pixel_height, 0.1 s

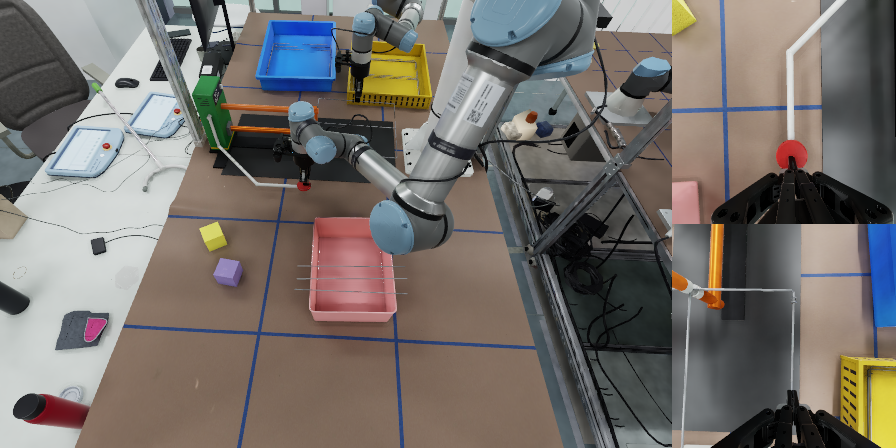R 107 876 1260, -1 100 -1, 6 1 100, 4. L -91 944 848, -1 100 0, 7 0 100, 0. Camera 1007, 2 82 58, 100 -2 0

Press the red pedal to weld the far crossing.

R356097140500500499496 L306179084500500500499
